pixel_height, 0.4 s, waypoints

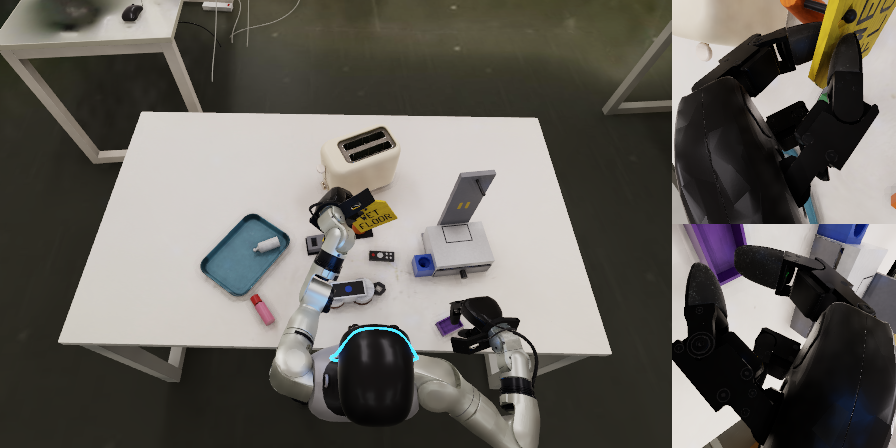R 312 996 273, -17 98 -9, -40 1 92, 17, tips 6 73 129, 4 98 125, -40 45 61. L 61 891 544, 72 69 4, 18 -12 -98, 5, tips 0 -83 127, 0 -90 129, -41 -42 56. Camera 1046, 0 87 50, 100 0 0

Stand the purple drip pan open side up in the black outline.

R459327049500500500498t500500500i500499500 L359210153500501499495t500500500i500499500
